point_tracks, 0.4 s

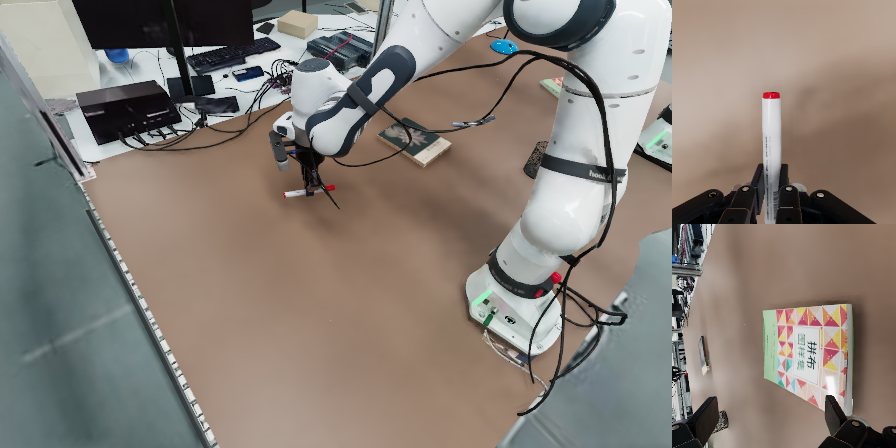R 1217 -736 1548, -81 54 22, 48 41 77, 87. L -73 -93 992, -7 64 76, -29 -74 60, 14. Camera 773, 8 -65 -76
0: (650.8, 32.4, 1.521)
1: (624.0, 40.7, 1.506)
2: (620.8, 60.4, 1.589)
10: (310.2, 155.3, 0.900)
11: (307.8, 185.7, 1.002)
12: (310.9, 194.3, 0.981)

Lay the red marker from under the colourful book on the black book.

0: (650.7, 32.4, 1.521)
1: (624.0, 40.7, 1.506)
2: (620.8, 60.5, 1.589)
10: (328.4, 145.0, 0.927)
11: (324.4, 177.4, 1.024)
12: (326.9, 182.1, 1.012)
